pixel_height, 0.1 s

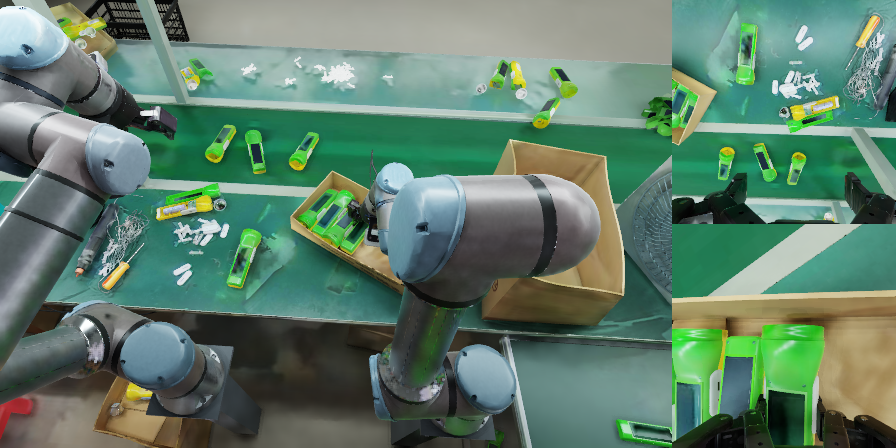R 88 904 611, -17 96 22, 80 26 -53, 42. L -368 516 573, 2 89 46, -100 0 4, 88. Camera 936, 1 82 57, 100 -1 0

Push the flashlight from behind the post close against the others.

R363228032500500500513
